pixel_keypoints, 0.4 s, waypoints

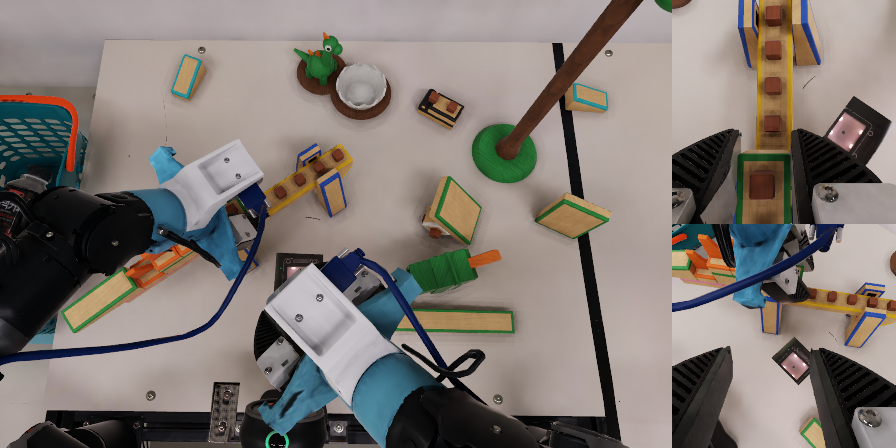R -39 74 464, -50 -28 82, 71 -68 20, 49. L -118 -24 600, 35 -12 93, 57 82 -10, 31. Camera 690, 0 -28 -96

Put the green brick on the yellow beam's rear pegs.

R527707500433653499487573501 L351490501415485504406465498
